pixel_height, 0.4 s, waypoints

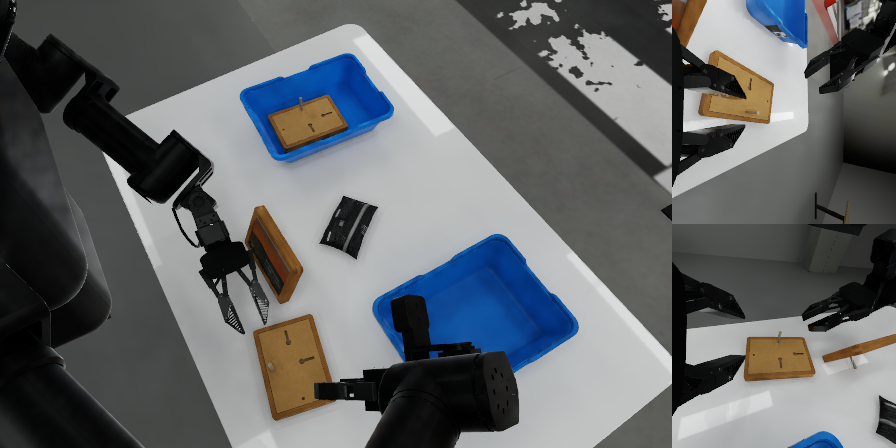R -19 795 152, -71 69 13, 70 67 22, 54. L -157 844 269, 38 47 -80, -90 1 -43, 37. Camera 934, -1 87 50, 100 1 0

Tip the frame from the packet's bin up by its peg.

R329388139500500500501 L264352057500500501493
